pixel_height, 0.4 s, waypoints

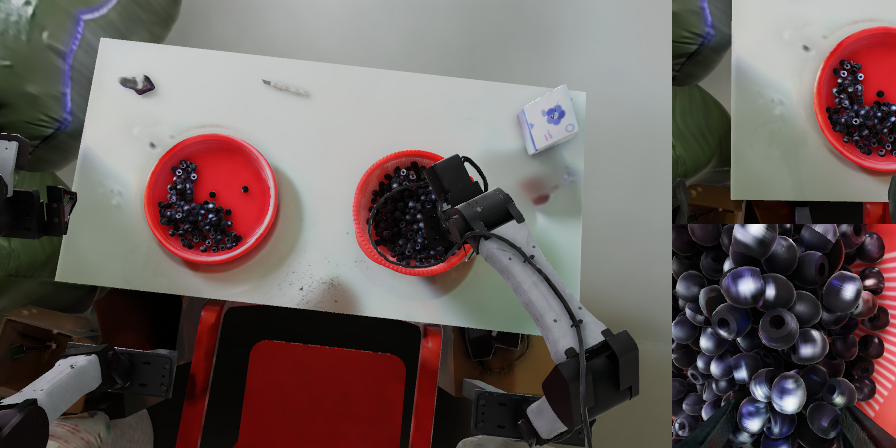R 199 965 162, -1 99 10, 99 -1 14, 50. L -431 752 173, 3 88 47, 100 1 -8, 98. Camera 1060, 0 98 17, 100 0 0

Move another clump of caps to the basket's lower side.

R447226113500500500495 L035195307
